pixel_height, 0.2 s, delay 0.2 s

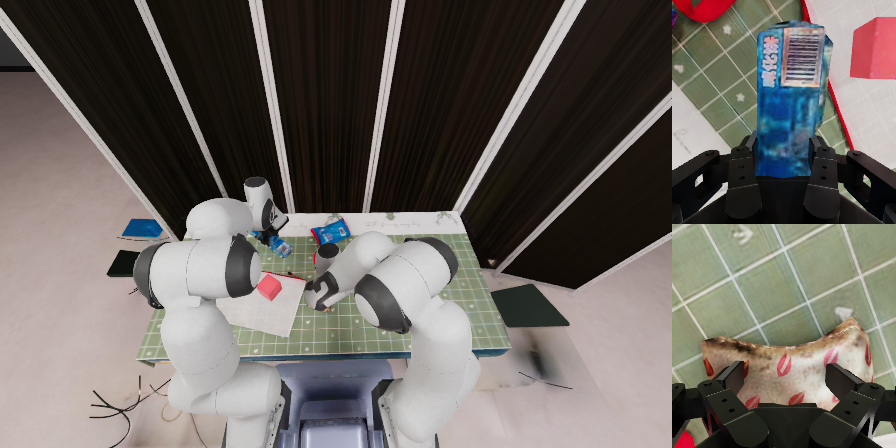R -18 1058 481, -2 100 1, -42 1 -91, 75. L -257 930 659, 0 100 0, -56 0 -83, 39. Camera 1080, 1 78 63, 100 -2 0

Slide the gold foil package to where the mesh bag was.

R325290035498502498501 L272239149500500500499
